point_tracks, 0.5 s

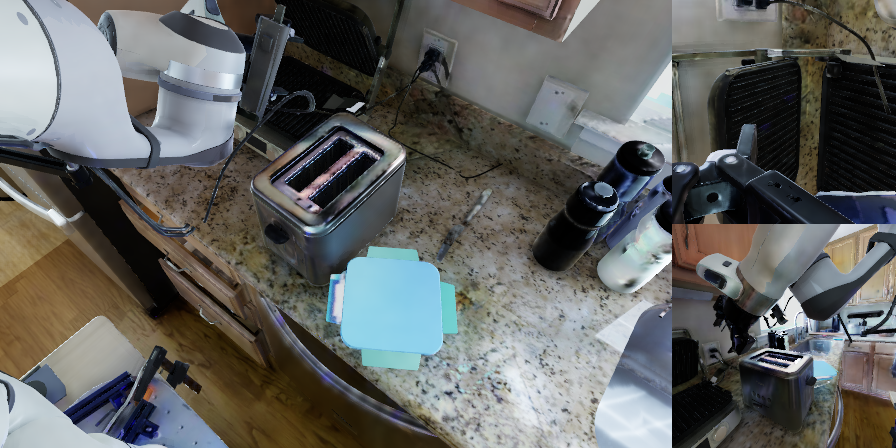R -79 -285 793, 58 -19 80, -35 83 45, 88. Camera 790, 0 -57 -82
0: (242.8, 59.2, 0.697)
1: (301.5, 36.3, 0.769)
2: (283.6, 95.0, 0.817)

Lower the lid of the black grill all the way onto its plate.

0: (251.4, 43.7, 0.734)
1: (305.1, 21.5, 0.806)
2: (288.3, 78.6, 0.855)
